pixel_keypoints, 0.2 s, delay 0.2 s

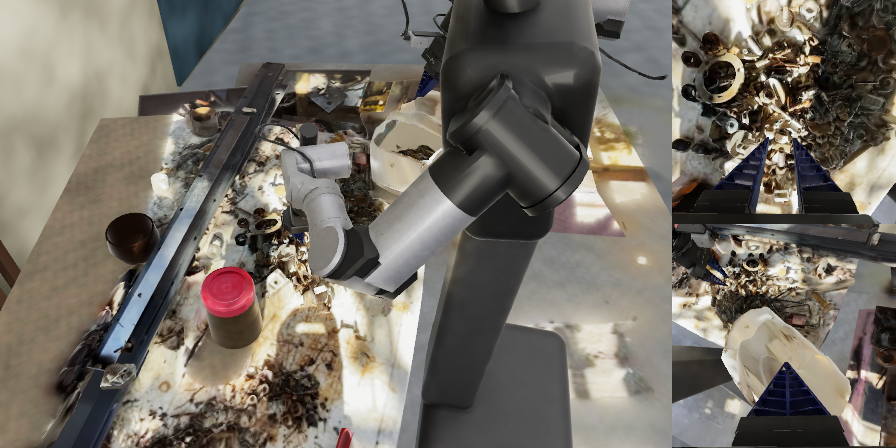R 199 -308 1360, -52 75 41, -22 -58 79, 0. L -54 35 1244, -5 47 88, 99 -12 12, 36. Camera 985, 0 -68 -73

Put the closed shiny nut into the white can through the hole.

R610248500 L477488507487525506465529507
